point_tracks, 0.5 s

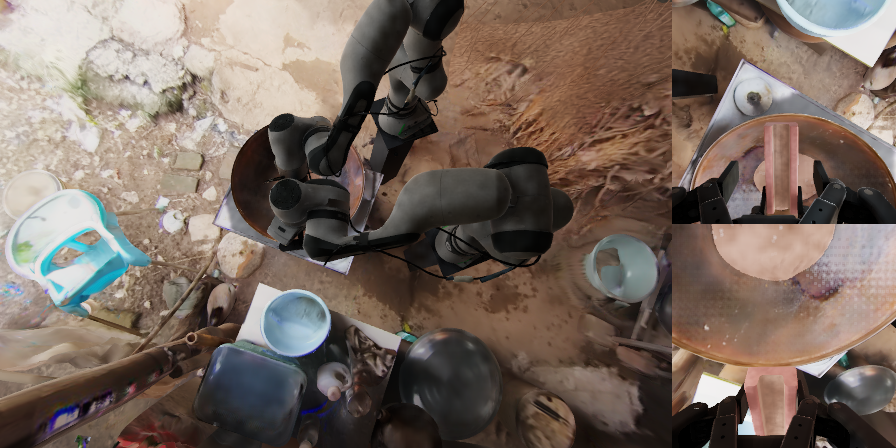R -111 -52 1109, 8 59 81, 99 -16 2, 47. L -97 8 1025, 3 21 98, -99 16 -1, 76. Camera 1413, 0 -20 -98
0: (297.3, 184.5, 1.012)
1: (293.7, 210.2, 1.108)
2: (313.1, 207.1, 1.110)
10: (300.3, 218.1, 0.908)
11: (290.3, 228.9, 1.025)
12: (320.4, 224.2, 1.025)

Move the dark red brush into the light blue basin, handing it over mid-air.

0: (297.3, 184.5, 1.012)
1: (299.5, 209.3, 1.108)
2: (307.2, 208.0, 1.109)
10: (303.1, 222.9, 0.971)
11: (292.6, 232.6, 1.088)
12: (321.0, 228.1, 1.090)
